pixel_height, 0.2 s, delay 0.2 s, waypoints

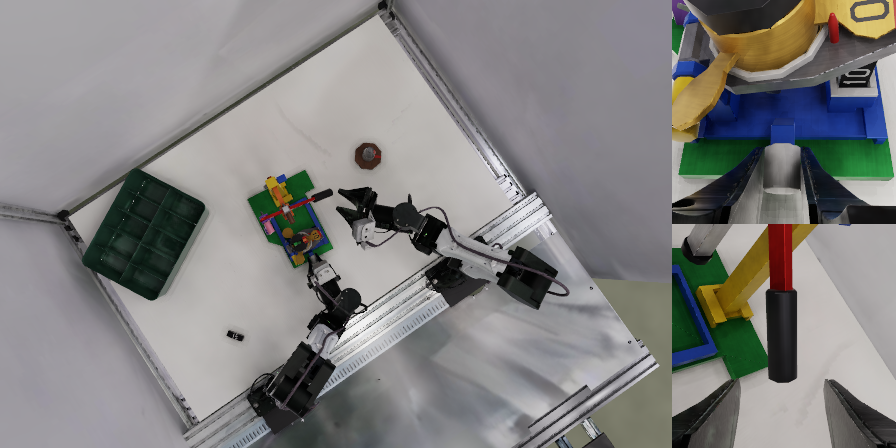R 15 1243 154, -96 16 21, 8 -58 81, 49. L -62 1385 9, -45 25 86, 89 0 46, 18. Camera 1425, 0 100 8, 100 0 0

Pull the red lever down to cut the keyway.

R341202183500500501501 L314263035497500500482
